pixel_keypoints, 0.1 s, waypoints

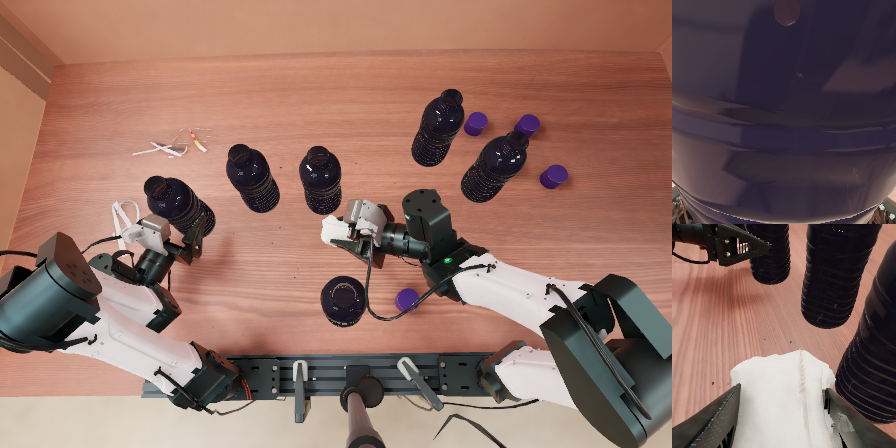R 8 14 696, -87 -12 48, 29 -91 30, 44. L -309 -18 762, 36 -84 41, 93 33 -14, 75. Camera 787, -2 -31 -95

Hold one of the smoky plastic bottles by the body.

R576541560515538570528500565 L318564499369497501331476500
